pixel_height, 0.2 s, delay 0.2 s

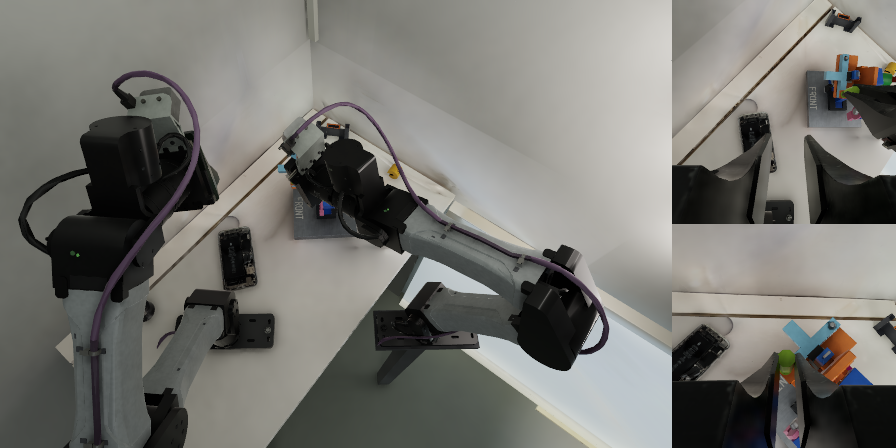R -74 624 436, -71 29 64, 64 -12 76, 12. L -198 512 352, 7 51 86, 99 -17 2, 26. Camera 837, 1 88 47, 100 -1 0

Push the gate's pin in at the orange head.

R295177206507501500488 L204176325500500500501
